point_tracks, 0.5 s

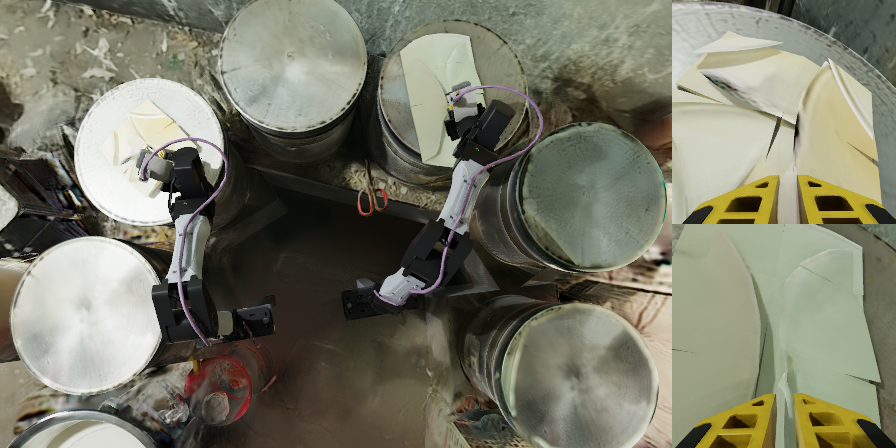R 303 -290 1191, -9 -69 72, 92 -33 -20, 9. L -425 -160 1179, -68 -50 54, 43 -87 -25, 8. Camera 2111, 2 -7 -100
0: (472.6, 133.5, 1.105)
1: (452.8, 108.8, 1.194)
2: (464.1, 104.4, 1.188)
10: (187.6, 180.4, 1.114)
11: (164.6, 153.3, 1.176)
12: (160.7, 163.7, 1.183)

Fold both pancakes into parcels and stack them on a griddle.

0: (472.6, 133.6, 1.105)
1: (454.5, 108.3, 1.193)
2: (462.4, 105.2, 1.189)
10: (191.3, 175.1, 1.118)
11: (163.9, 152.3, 1.177)
12: (161.3, 159.8, 1.181)
